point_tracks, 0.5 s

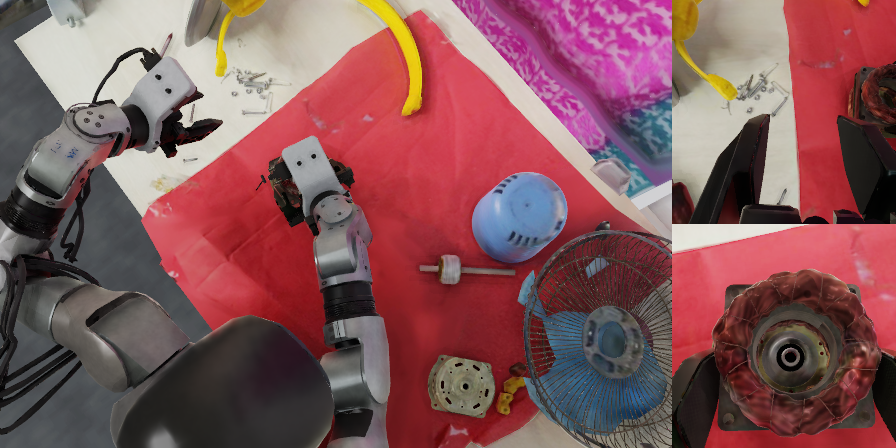R -44 -66 942, -33 -43 84, 89 -43 13, 71. L -166 -145 852, 62 -28 73, 57 80 -18, 40. Camera 949, 0 -22 -98
0: (331.8, 212.8, 0.841)
1: (275.2, 191.0, 0.936)
2: (333.5, 163.8, 0.948)
10: (125.6, 127.5, 0.764)
11: (218.4, 129.0, 0.846)
12: (193.4, 93.1, 0.857)

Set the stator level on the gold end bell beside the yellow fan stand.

0: (330.1, 210.7, 0.838)
1: (269.9, 190.3, 0.932)
2: (334.4, 158.4, 0.944)
10: (125.8, 127.4, 0.764)
11: (223.6, 136.3, 0.844)
12: (188.4, 85.7, 0.859)
